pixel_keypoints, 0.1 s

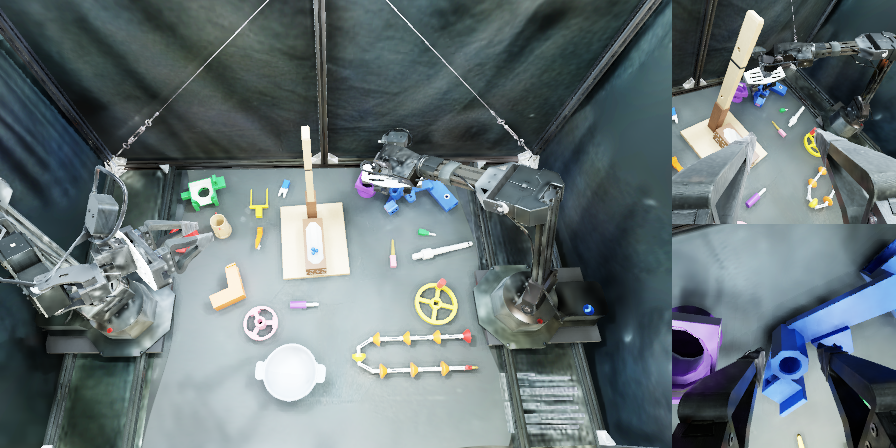R 162 -89 1151, 22 27 94, 96 12 -26, 39. L -224 14 692, 76 -41 51, 65 36 -67, 45. Camera 1043, 2 -43 -90

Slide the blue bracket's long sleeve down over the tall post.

R554426500549450499569453501 L291563500
